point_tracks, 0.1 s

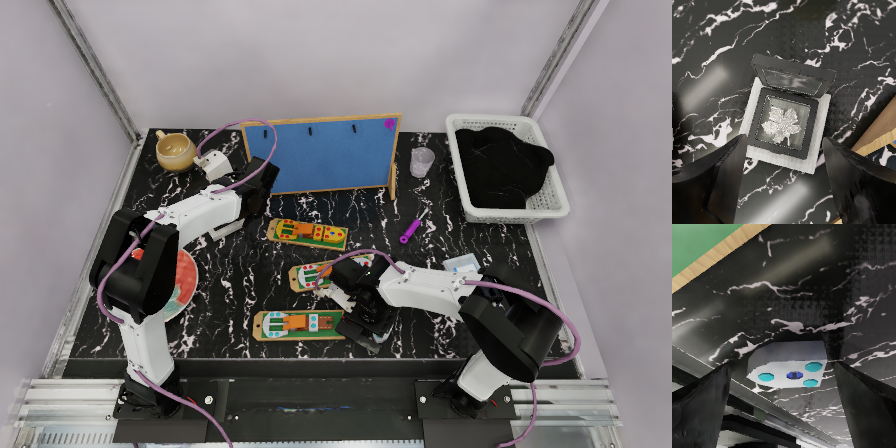R 105 245 885, -1 54 84, 48 -74 47, 81. L -280 -49 959, -66 -20 72, 66 -62 43, 60. Camera 889, 2 -54 -84
0: (388.7, 314.1, 0.783)
1: (372.6, 351.8, 0.861)
2: (391.4, 313.3, 0.908)
10: (246.4, 213.1, 0.872)
11: (234.9, 194.7, 0.976)
12: (209.5, 213.9, 0.942)

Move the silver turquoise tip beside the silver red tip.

0: (388.7, 314.1, 0.783)
1: (376.3, 344.2, 0.870)
2: (388.0, 320.3, 0.899)
10: (246.3, 213.0, 0.872)
11: (234.9, 194.7, 0.976)
12: (209.4, 213.9, 0.942)
